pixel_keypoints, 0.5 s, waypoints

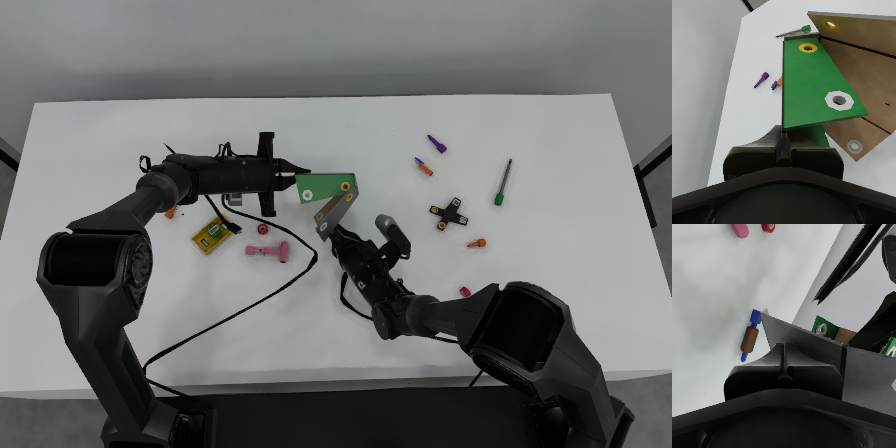R 2 13 890, -43 -58 69, -47 -51 -72, 0. L -62 -90 872, 80 -8 60, 0 99 13, 3. Camera 954, -2 -38 -93

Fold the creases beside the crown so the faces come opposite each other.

R516545481487483477482475475 L409431501469438498470423499
